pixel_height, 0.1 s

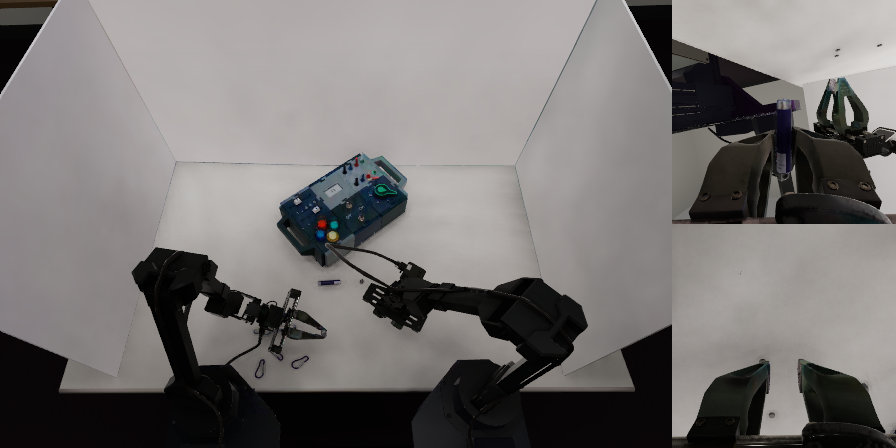R 110 1009 327, -9 99 5, -84 -10 53, 22. L -57 961 277, 92 33 -23, 29 -16 94, 11. Camera 1078, -2 86 51, 100 2 0

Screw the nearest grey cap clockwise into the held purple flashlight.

R399316045501493502499 L318329114513509501489
